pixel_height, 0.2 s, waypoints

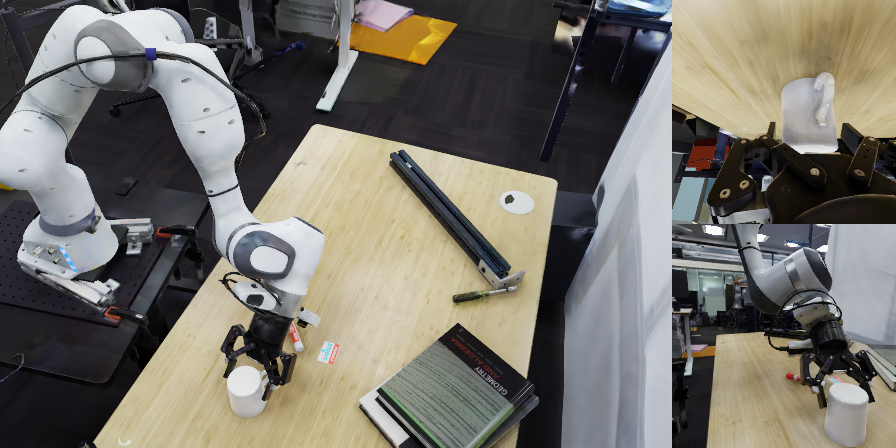R -179 1007 542, -36 71 -60, 86 0 -51, 88. Camera 1061, 0 71 70, 100 0 0

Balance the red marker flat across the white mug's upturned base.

R252374076501499500499
